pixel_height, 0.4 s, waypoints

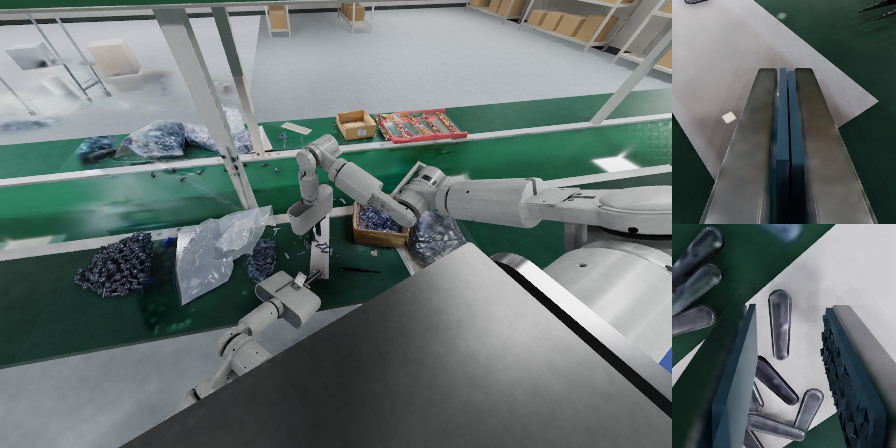R -76 661 482, 0 100 0, 65 0 76, 21. L -63 675 336, 51 47 72, 81 1 -58, 0. Base. Head -28 52. Camera 689, 0 78 63, 100 0 0

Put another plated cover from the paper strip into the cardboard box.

R315238015500500499498 L317275015499500501500 B500500500
